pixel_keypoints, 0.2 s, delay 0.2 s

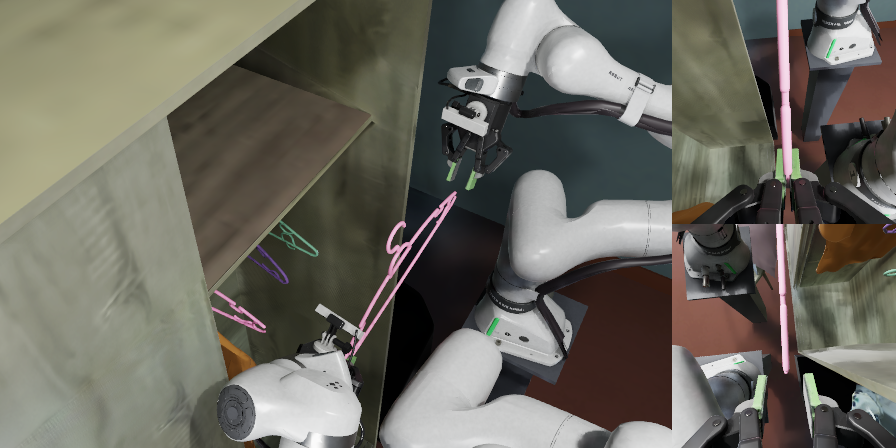R 239 -86 1203, -25 87 43, -82 -43 39, 36. L 19 240 1103, 43 1 90, 82 43 -39, 7. Camera 1373, 0 -68 -74

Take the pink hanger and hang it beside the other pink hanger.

R647343500638440500612423500 L481723503517709504508700501
